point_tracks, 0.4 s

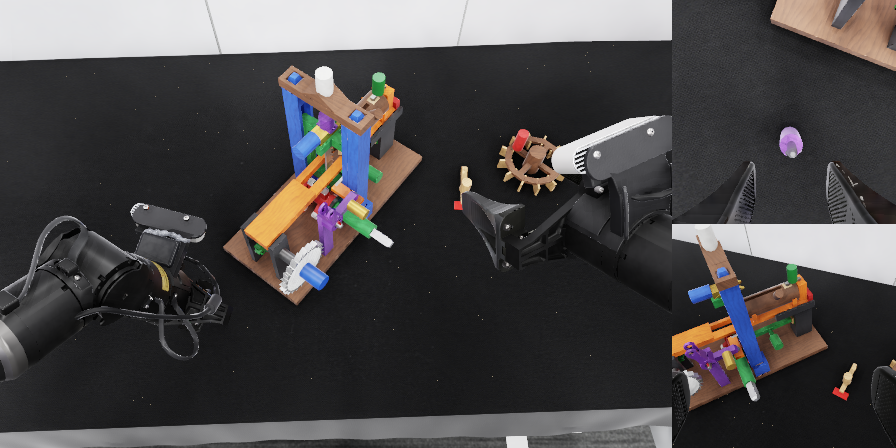R 163 -35 492, -43 -42 80, 88 -37 28, 98. L -175 94 667, 10 25 96, 95 25 -16, 39. Camera 704, -2 -47 -88
0: (640.6, 245.9, 0.396)
1: (467.4, 208.8, 0.475)
2: (573.8, 161.2, 0.508)
10: (146.4, 289.6, 0.551)
11: (211.9, 309.8, 0.662)
12: (166.8, 296.3, 0.672)

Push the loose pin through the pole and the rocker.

0: (670.1, 255.7, 0.374)
1: (483.6, 231.8, 0.459)
2: (591.5, 171.9, 0.490)
10: (147.4, 290.8, 0.553)
11: (212.4, 309.7, 0.665)
12: (167.1, 296.1, 0.674)
